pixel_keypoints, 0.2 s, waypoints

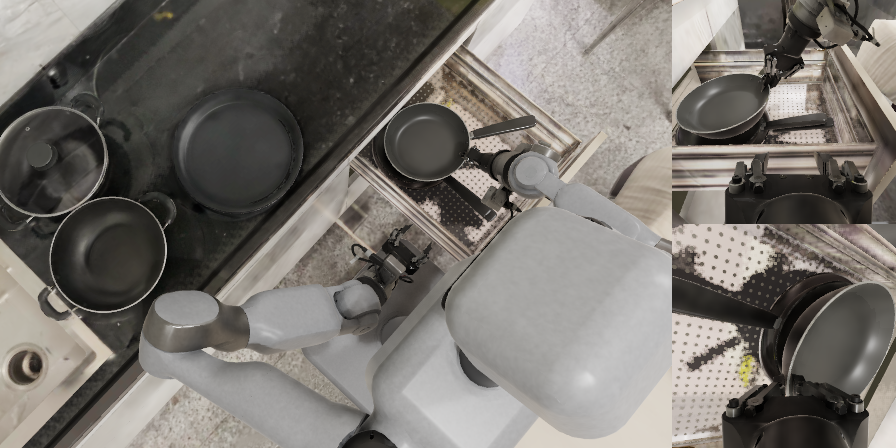R 319 -174 1331, -25 -27 93, -85 -40 -34, 8. L 197 24 1228, 55 -47 70, 73 67 -12, 56. Camera 1491, 0 -18 -98

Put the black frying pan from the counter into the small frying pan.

R642403512622395511616390513 L560555500597533499571497500
